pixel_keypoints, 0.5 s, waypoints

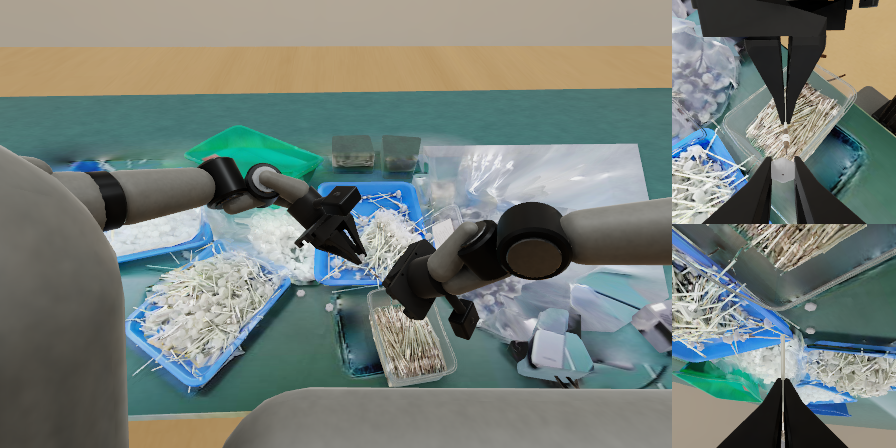R 87 100 547, -40 26 88, -58 67 -47, 1. L 36 52 548, 71 70 12, -58 67 -46, 14. Base. Camera 621, 0 -70 -72

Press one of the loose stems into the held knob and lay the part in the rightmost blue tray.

R600577500555585499550595503 L472476498519561501528542496 B500500499
